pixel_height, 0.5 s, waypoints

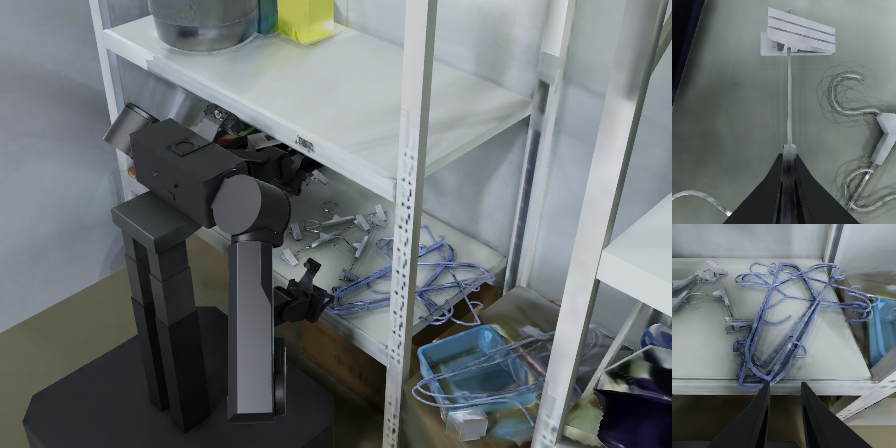R -22 1298 1485, 64 41 65, 72 0 -70, 23. L -112 1334 1979, 29 88 38, 79 1 -61, 8. Camera 1410, 0 59 81, 100 0 0

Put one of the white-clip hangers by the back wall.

R327296112500500500501 L328188074519560507492
